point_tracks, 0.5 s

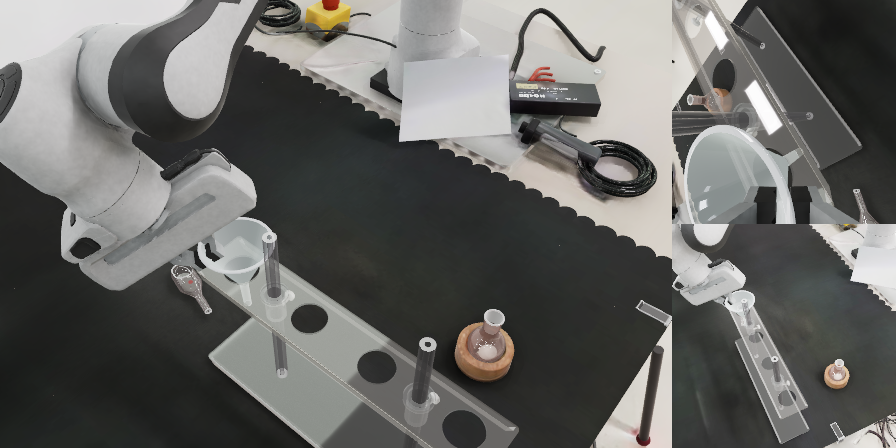R -148 36 775, 50 50 71, -84 50 23, 8. Camera 813, 0 -69 -72
0: (132.1, 199.6, 0.690)
1: (215.9, 249.2, 0.772)
2: (196.8, 261.0, 0.778)

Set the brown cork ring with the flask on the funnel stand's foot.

0: (126.1, 187.5, 0.677)
1: (236.3, 224.1, 0.750)
2: (169.5, 266.0, 0.772)
